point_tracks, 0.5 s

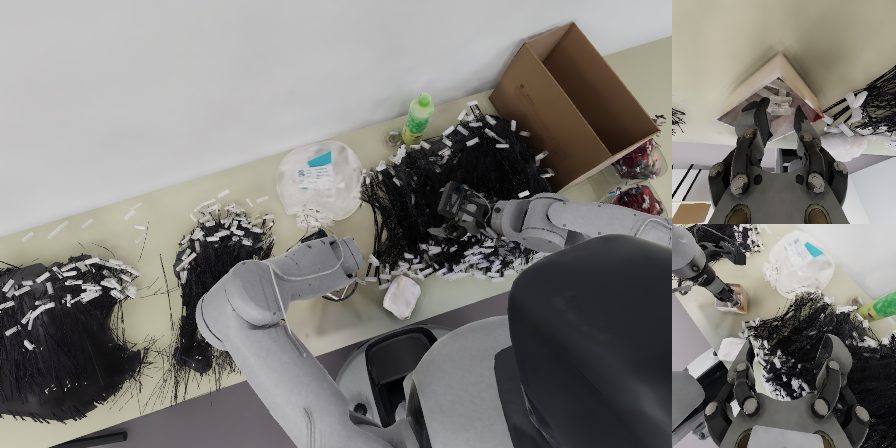R 235 -27 963, -71 -10 70, 37 -90 25, 89. L 7 145 1117, 0 26 96, 88 -46 12, 29. Camera 1156, 0 -26 -96
0: (485.2, 217.1, 0.879)
1: (428.8, 233.6, 0.949)
2: (443.1, 192.4, 0.976)
10: (338.6, 270.3, 1.001)
11: (346.4, 272.9, 1.120)
12: (330.5, 281.5, 1.114)

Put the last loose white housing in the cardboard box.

0: (485.2, 217.1, 0.879)
1: (428.7, 233.8, 0.949)
2: (443.1, 192.0, 0.976)
10: (338.8, 269.8, 0.961)
11: (349.2, 270.0, 1.081)
12: (327.4, 281.1, 1.074)
